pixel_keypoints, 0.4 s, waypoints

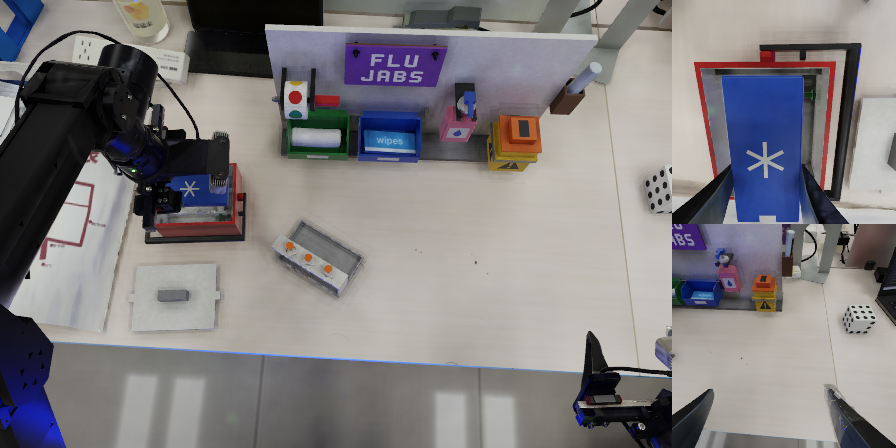R 306 122 542, -3 -67 74, 100 -3 1, 83. L -219 -50 734, 14 31 94, 4 95 -32, 46. Camera 759, 1 -31 -95

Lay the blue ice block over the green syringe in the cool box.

R854848499744678499846673500 L301390499344473502347419497
